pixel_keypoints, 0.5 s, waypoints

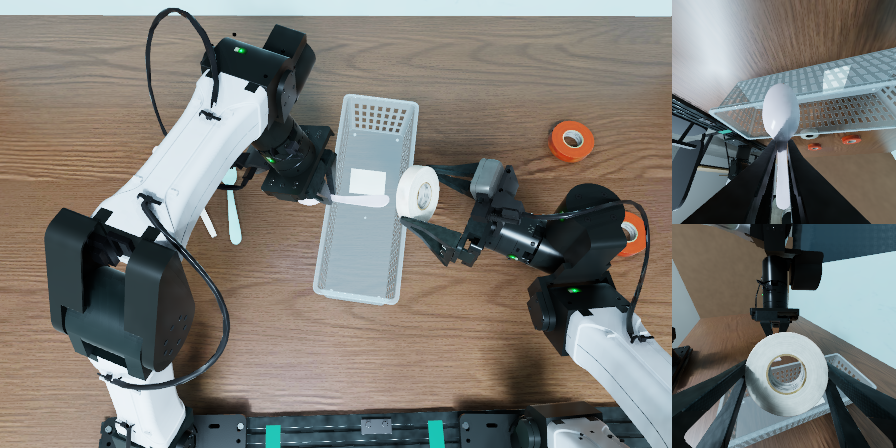R 107 -34 614, -89 -39 23, 45 -84 31, 73. L -13 -42 690, 43 47 77, 36 -87 33, 13. Camera 792, 0 -34 -94

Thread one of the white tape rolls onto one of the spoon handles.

R674508490567498482585424474 L447379500493447497488465503
